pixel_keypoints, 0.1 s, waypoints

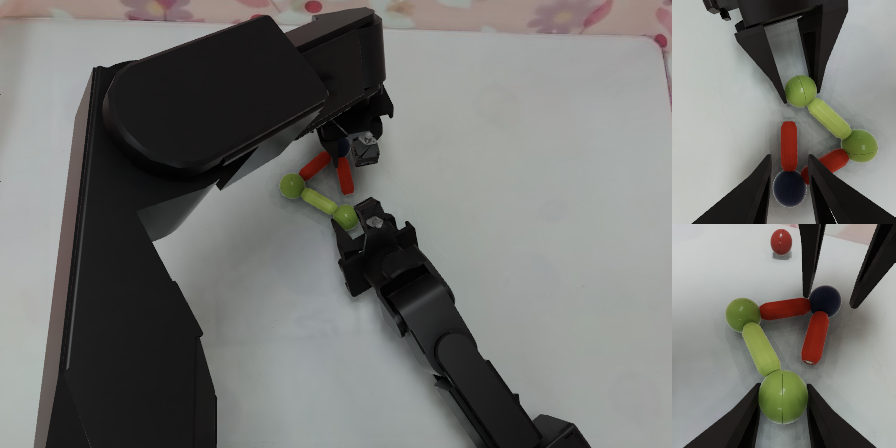R 17 -5 798, -46 -58 67, 86 -48 18, 33. L 14 -87 771, 4 65 76, -97 20 -12, 29. Camera 790, 7 -24 -97

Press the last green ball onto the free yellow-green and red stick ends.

R560581500498507501526484499 L511282499493403499533392500
